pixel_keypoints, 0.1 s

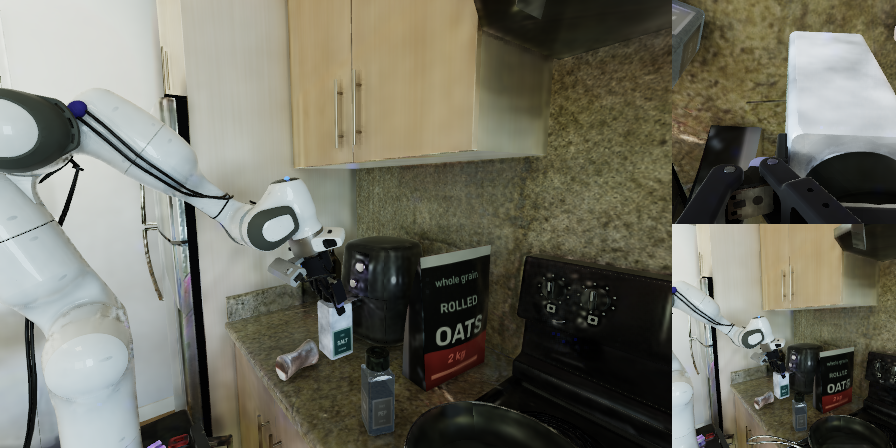R -6 214 796, 31 90 31, -54 -10 84, 69. Camera 530, -2 -99 -14

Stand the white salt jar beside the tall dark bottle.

R479539562498599586489592538
